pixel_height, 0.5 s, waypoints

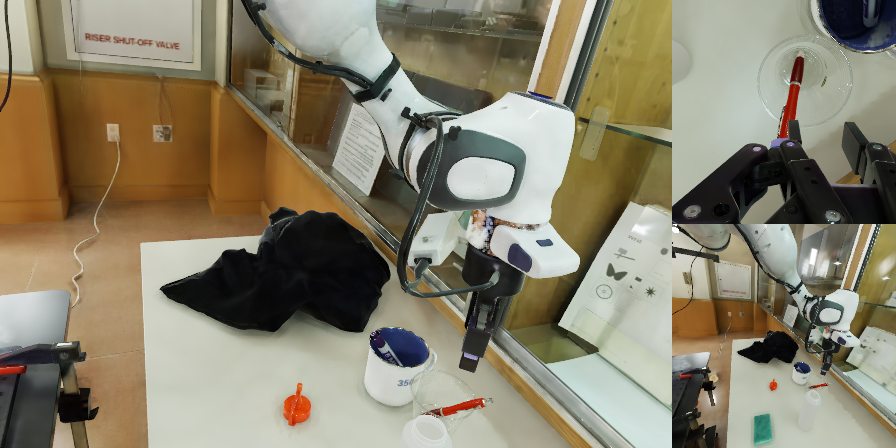R 236 394 493, 2 100 -1, 38 0 93, 37. Camera 545, 5 41 91, 99 -12 0

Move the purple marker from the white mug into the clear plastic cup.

R386310150500434502501
